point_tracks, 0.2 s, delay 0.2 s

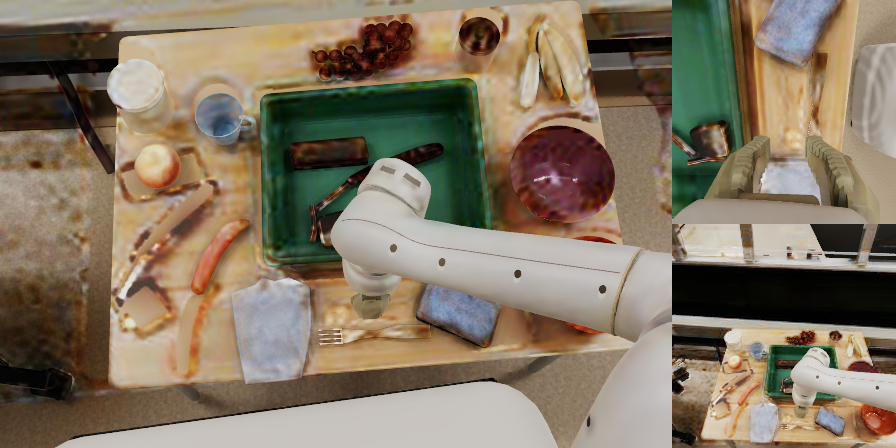R 48 89 1188, 0 32 95, 6 95 -32, 43. Camera 1250, 0 -31 -95
0: (373.6, 264.1, 1.074)
1: (368.6, 265.8, 1.198)
2: (371.8, 309.5, 1.178)

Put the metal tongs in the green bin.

0: (378.1, 284.8, 1.074)
1: (372.7, 283.6, 1.198)
2: (375.6, 327.6, 1.178)
